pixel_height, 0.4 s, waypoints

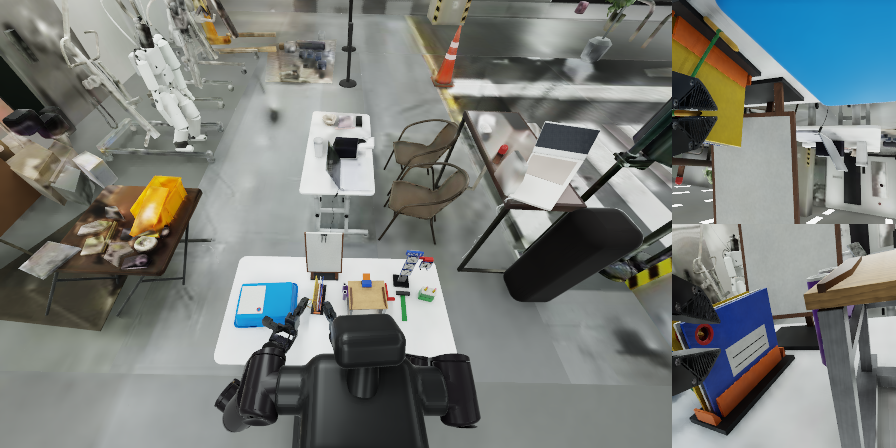R -28 1300 503, -39 38 84, -3 91 -42, 23. L -132 1306 533, 37 26 89, 6 -97 26, 5. Camera 1420, 1 79 62, 100 -2 0

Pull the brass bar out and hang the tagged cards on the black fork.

R326306121500500500501 L310301116500500499495
